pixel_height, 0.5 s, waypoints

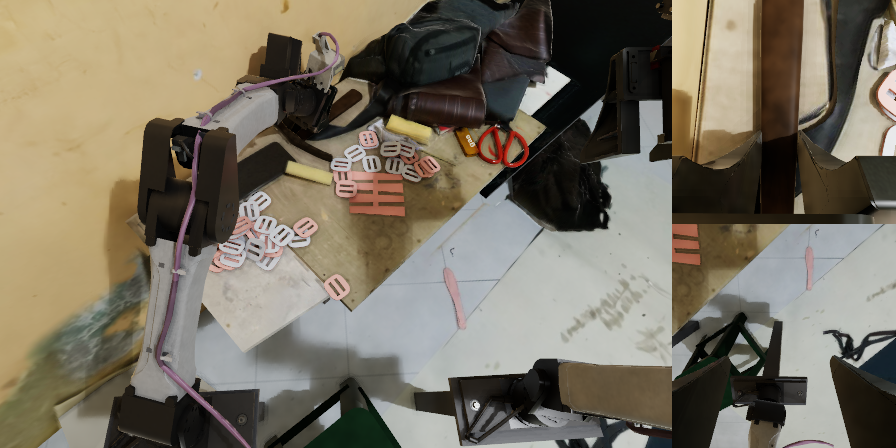R 352 317 262, -4 89 46, 100 1 7, 87. L -16 600 568, 52 64 57, 75 -2 -67, 29. Camera 619, 3 89 45, 100 -3 0

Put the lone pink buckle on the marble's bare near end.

R625149303 L321119020500500500527
